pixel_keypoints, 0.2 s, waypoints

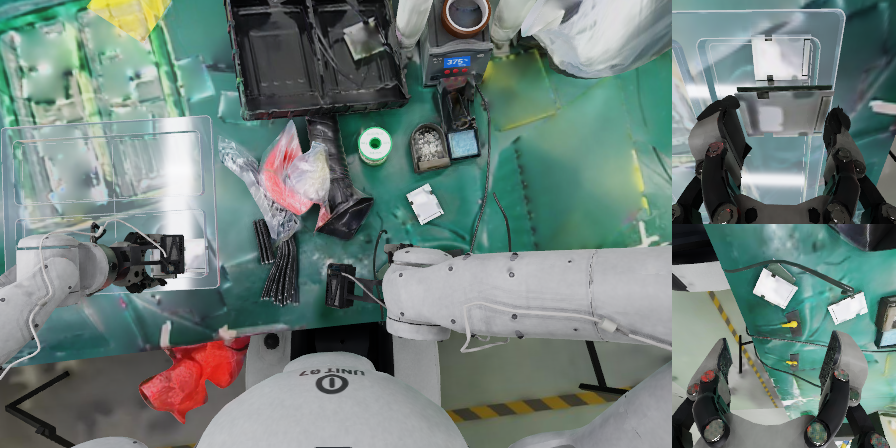R 109 90 778, 1 3 100, 6 -100 3, 88. L -348 73 881, 29 1 96, 6 100 -3, 71. Camera 977, -2 -3 -100

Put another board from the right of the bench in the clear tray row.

R573589509566627507560531508 L275560511317573513316535512
